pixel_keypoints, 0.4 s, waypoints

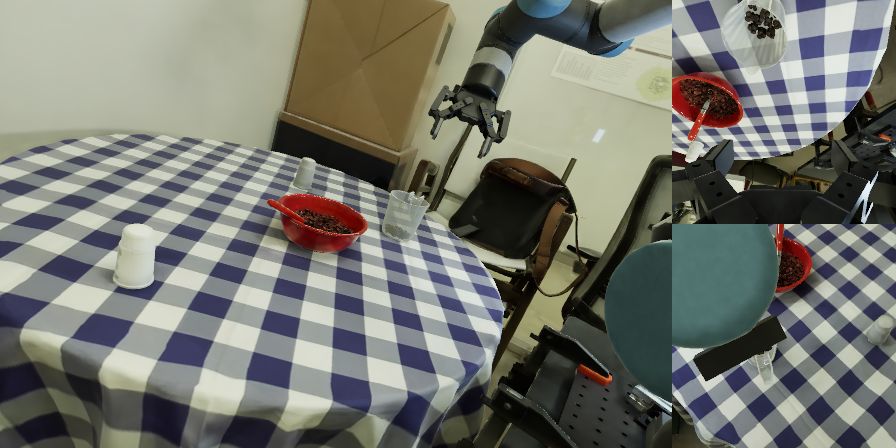R 227 -148 771, -41 88 -23, 91 40 -9, 85. Camera 316, 28 -89 -37

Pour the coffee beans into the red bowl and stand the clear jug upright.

R620360680578401667623427649
